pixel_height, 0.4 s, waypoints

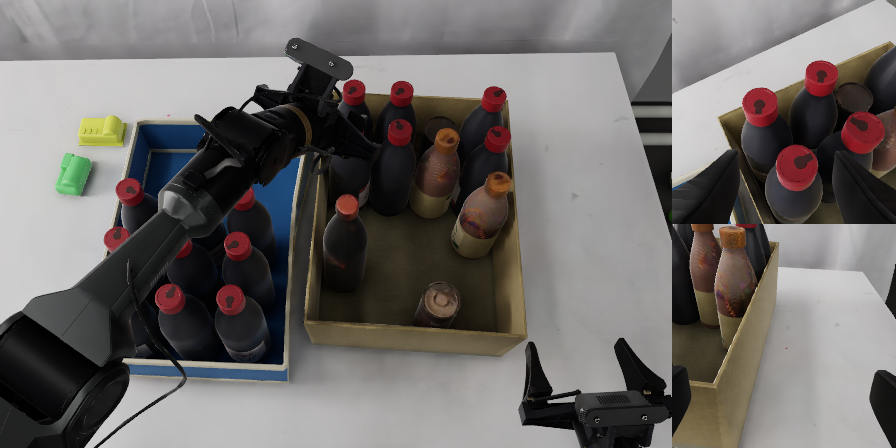R 290 699 190, -4 26 97, 100 -2 5, 100. L 10 618 476, 41 63 66, 84 1 -54, 53. Camera 865, 1 89 46, 100 -1 0

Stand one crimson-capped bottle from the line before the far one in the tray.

R578354166500500500501 L346124225492502504501
